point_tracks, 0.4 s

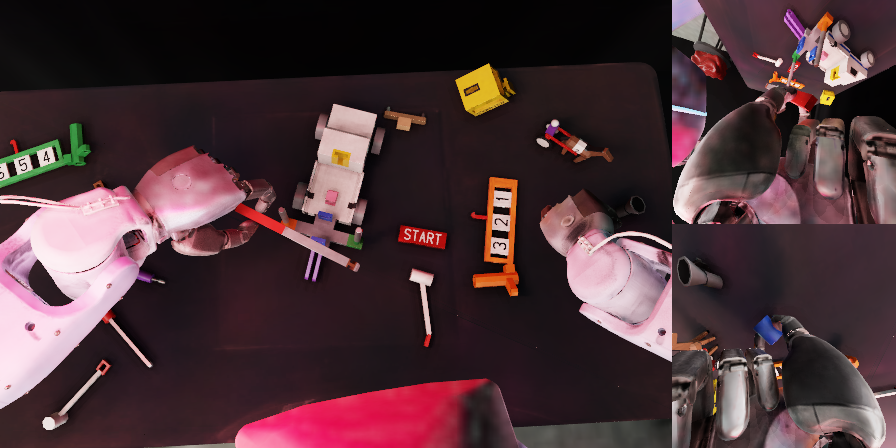R 375 18 927, 48 6 87, 25 95 -21, 24, tips -51 -72 198, -47 -105 199, -28 -75 101, -8 -76 93, 11 -84 84. L -97 -9 734, 42 18 89, 41 -91 -1, 10, tips -44 86 191, -43 104 190, -28 79 97, -7 80 91, 12 87 82. Camera 946, 0 -20 -98
0: (561.6, 231.2, 0.822)
1: (568.3, 222.1, 0.932)
2: (577.4, 248.3, 0.923)
3: (-0.051, -0.072, 0.198)
4: (-0.047, -0.105, 0.199)
5: (-0.028, -0.075, 0.101)
6: (-0.008, -0.076, 0.093)
7: (0.011, -0.084, 0.084)
10: (198.2, 195.3, 0.627)
11: (263.3, 206.0, 0.734)
12: (253.2, 228.0, 0.734)
13: (-0.044, 0.086, 0.191)
14: (-0.043, 0.104, 0.190)
15: (-0.028, 0.079, 0.097)
16: (-0.007, 0.080, 0.091)
17: (0.012, 0.087, 0.082)

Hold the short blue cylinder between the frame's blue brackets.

0: (560.6, 227.7, 0.803)
1: (569.0, 225.0, 0.910)
2: (573.5, 237.2, 0.906)
10: (195.0, 198.0, 0.634)
11: (262.2, 213.8, 0.738)
12: (256.0, 228.5, 0.737)
13: (-0.044, 0.085, 0.191)
15: (-0.028, 0.079, 0.096)
